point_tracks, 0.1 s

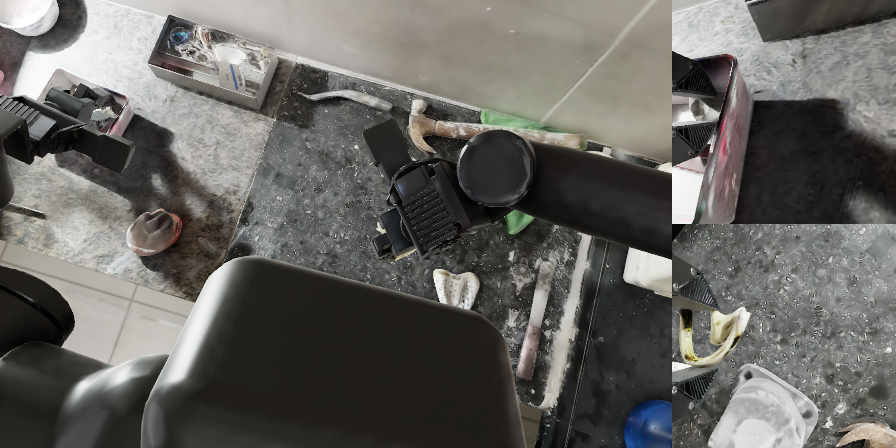R 103 29 878, 1 21 98, 92 -39 8, 52. L -411 -205 1014, 5 -30 95, -43 85 29, 21. Camera 977, 0 -21 -98
0: (412.7, 226.8, 0.761)
1: (381.6, 251.9, 0.875)
2: (424.1, 233.7, 0.881)
10: (70.9, 116.6, 0.900)
11: (100.8, 118.9, 1.020)
12: (108.2, 97.7, 1.008)

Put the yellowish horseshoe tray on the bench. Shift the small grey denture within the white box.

0: (363.6, 210.8, 0.768)
1: (350.5, 231.1, 0.884)
2: (370.3, 226.6, 0.886)
10: (70.8, 116.7, 0.900)
11: (102.6, 113.5, 1.017)
12: (106.2, 103.2, 1.011)
